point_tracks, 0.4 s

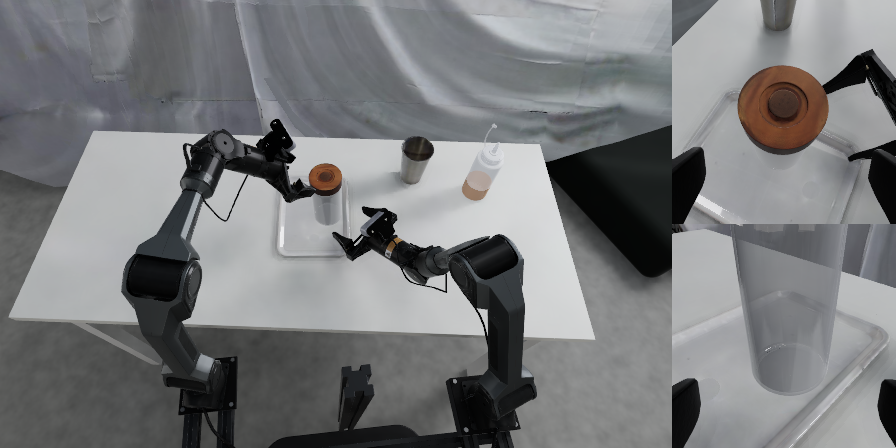R 41 -2 1020, -68 -43 60, 71 -61 37, 100. L -83 -110 901, 62 11 78, 45 76 -47, 100. Camera 950, 0 -50 -86
0: (387.9, 245.1, 0.949)
1: (335.4, 237.9, 0.998)
2: (368.1, 209.3, 1.042)
10: (257.6, 162.3, 0.808)
11: (310.4, 193.9, 0.873)
12: (288.4, 156.4, 0.929)

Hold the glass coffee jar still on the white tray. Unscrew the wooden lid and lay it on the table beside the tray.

0: (378.9, 238.2, 0.962)
1: (327.3, 231.5, 1.011)
2: (359.7, 203.1, 1.054)
10: (266.6, 160.9, 0.834)
11: (316.9, 194.3, 0.893)
12: (298.9, 156.4, 0.952)
